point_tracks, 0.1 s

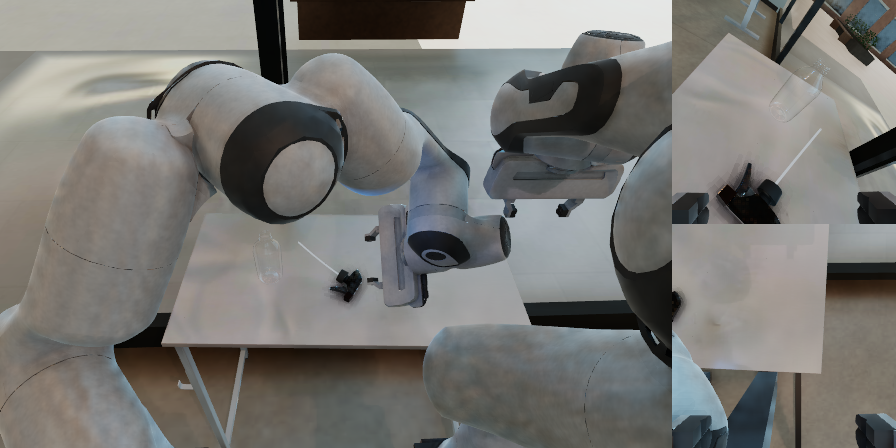R 338 -23 728, -3 75 66, 100 -1 5, 78. L 74 73 897, -72 18 67, -4 -97 22, 77. Camera 814, 1 -73 -69
0: (563.9, 148.5, 0.648)
1: (508.7, 210.5, 0.725)
2: (565.5, 210.0, 0.730)
10: (421.0, 250.9, 0.817)
11: (370.3, 236.0, 0.908)
12: (373.1, 282.8, 0.886)

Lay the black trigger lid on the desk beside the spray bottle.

0: (563.9, 148.4, 0.648)
1: (508.6, 210.4, 0.725)
2: (565.6, 209.9, 0.730)
10: (421.4, 251.1, 0.815)
11: (370.7, 236.1, 0.907)
12: (373.4, 283.0, 0.885)
